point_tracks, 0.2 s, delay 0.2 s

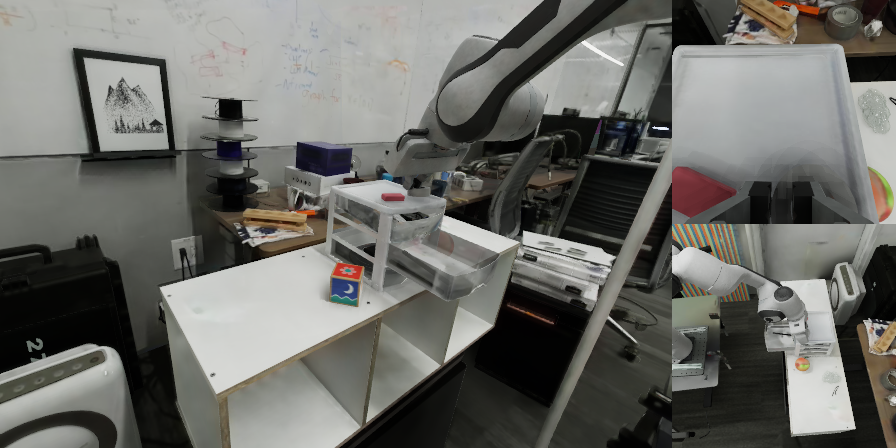R 164 -86 695, -29 73 61, 80 -16 58, 12. Camera 668, 7 -93 -37
0: (440.4, 132.5, 0.622)
1: (408.0, 184.2, 0.686)
2: (417.9, 182.8, 0.705)

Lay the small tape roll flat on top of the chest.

0: (439.7, 134.6, 0.625)
1: (407.5, 185.9, 0.689)
2: (417.0, 184.5, 0.707)
